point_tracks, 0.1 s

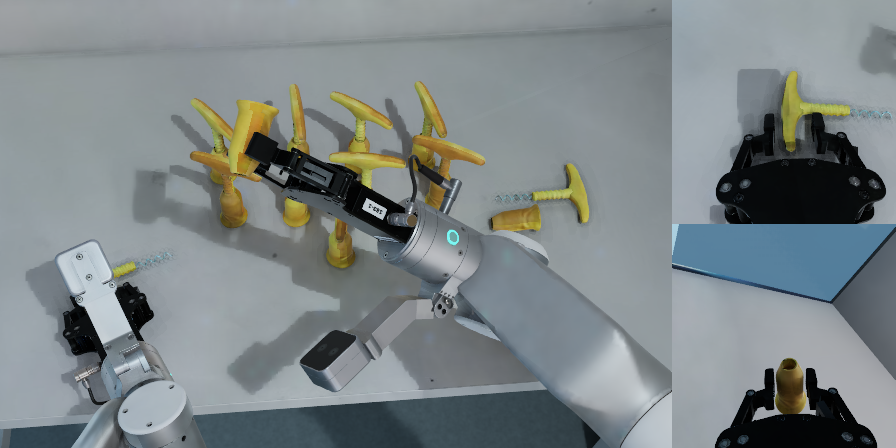R -58 -53 649, -80 -42 -44, 46 5 -89, 28. L -258 80 943, -46 -40 79, 86 -43 28, 32. Camera 870, 1 -52 -85
0: (382.9, 220.5, 0.702)
1: (245.8, 153.5, 0.670)
2: (270.5, 152.3, 0.628)
10: (125.9, 356.9, 0.848)
11: (118.6, 287.9, 0.950)
12: (73.6, 309.5, 0.936)

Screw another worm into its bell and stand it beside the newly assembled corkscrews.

0: (390.8, 204.6, 0.694)
1: (255.5, 146.1, 0.648)
2: (265.3, 148.0, 0.630)
10: (124.6, 356.5, 0.847)
11: (117.4, 287.6, 0.950)
12: (72.3, 309.3, 0.935)
